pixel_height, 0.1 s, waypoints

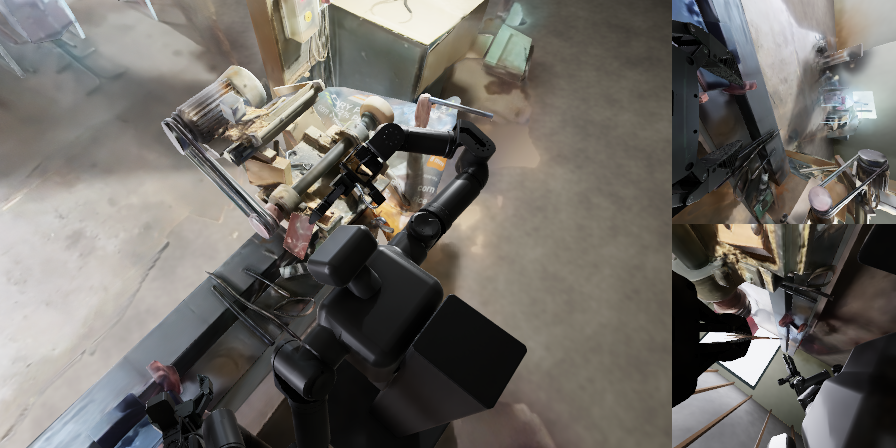R -75 1052 613, -67 34 -66, 14 -81 -57, 3. L -413 1151 181, -36 58 73, 89 -2 45, 95. Camera 1467, 0 87 50, 100 0 0

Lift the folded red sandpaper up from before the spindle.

R285237388509501495497
